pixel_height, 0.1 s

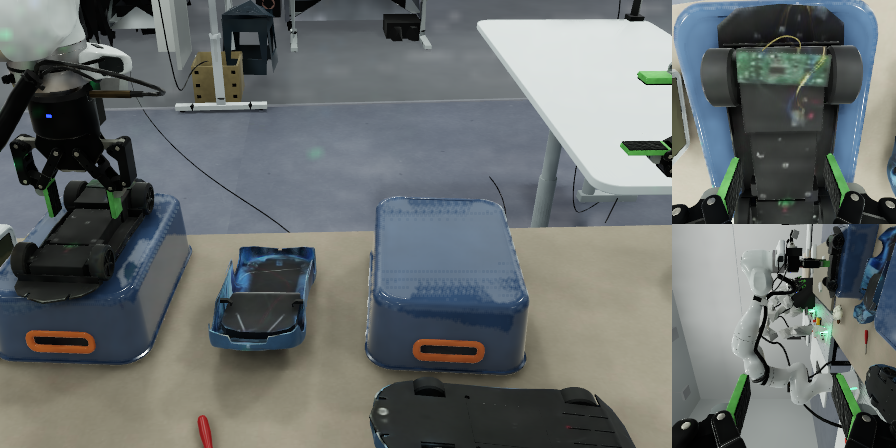R 321 267 668, -100 0 -2, 0 100 0, 76. L -323 431 745, 0 100 -1, 100 0 -6, 76. Camera 571, 0 52 86, 100 0 0

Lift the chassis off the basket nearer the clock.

R637114304500500500499 L088217131500500500499
